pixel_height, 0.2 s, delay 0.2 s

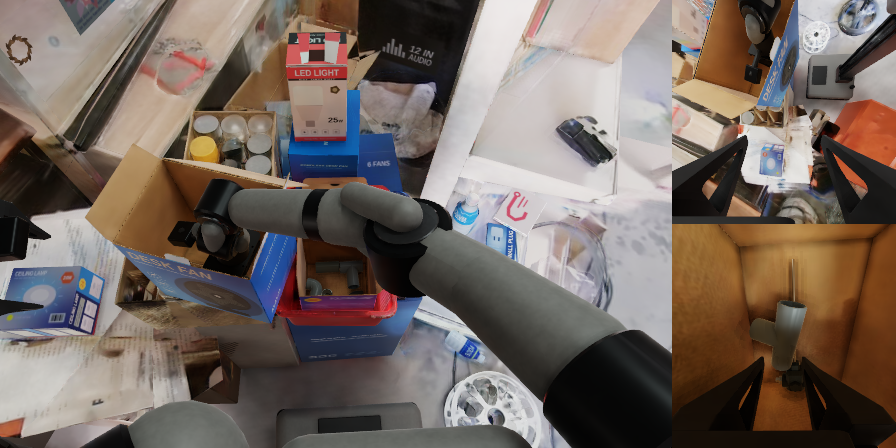R -192 747 309, -15 99 -3, 29 8 95, 46. L -383 501 210, 40 89 20, 11 17 -98, 89. Camera 1023, 0 87 48, 100 0 0

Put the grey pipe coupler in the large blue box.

R233263303503500499501 L035270522500500500500
